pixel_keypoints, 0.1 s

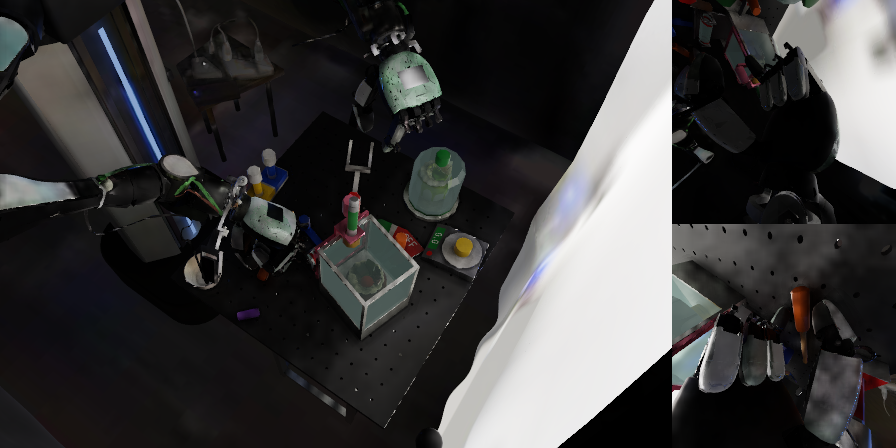R -124 74 980, 3 34 94, -99 -10 6, 31, tips 40 102 69, 45 44 74, 24 75 5, 38 75 -8, 53 71 -22. L 72 -152 927, -52 70 49, 58 71 -41, 36, tips 21 -104 76, 22 -42 78, 16 -73 12, 32 -74 0, 49 -73 -10. Camera 902, 0 -50 -87

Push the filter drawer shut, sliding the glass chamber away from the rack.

R422530500448563500417558500t500500500i500500500 L576292499546394501527360505t500500500i500500500
